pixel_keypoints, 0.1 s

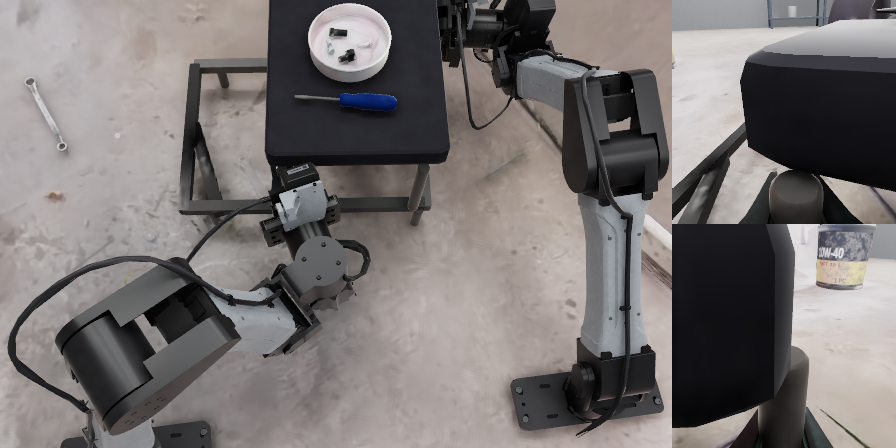R 100 -299 907, -100 -7 3, 7 -93 36, 15. L -74 -73 801, -37 -87 33, 93 -34 13, 14. Camera 883, -1 -36 -93

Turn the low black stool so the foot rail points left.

R641229525563245522563210531 L477549530460428538428442529
